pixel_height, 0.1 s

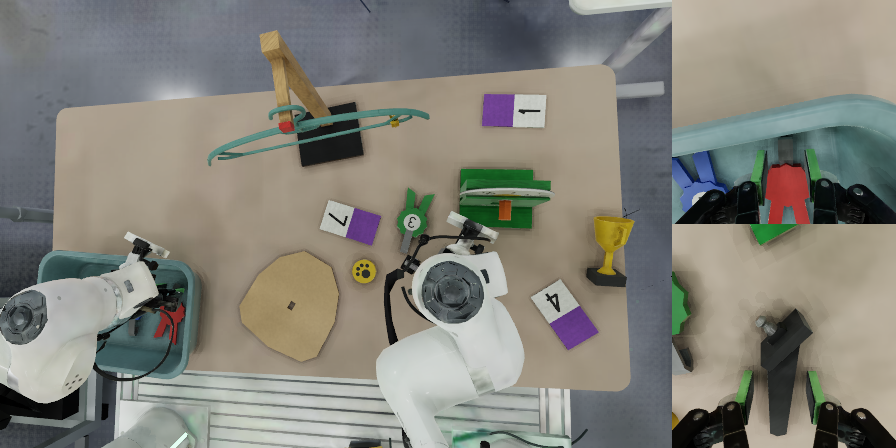R 35 845 -57, 0 100 -1, 87 -1 -50, 51. L -512 825 -89, 0 100 1, 97 1 -25, 36. Camera 860, -19 98 6, 98 19 0

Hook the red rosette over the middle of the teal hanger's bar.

R438280034500500500499 L174290021500500500501
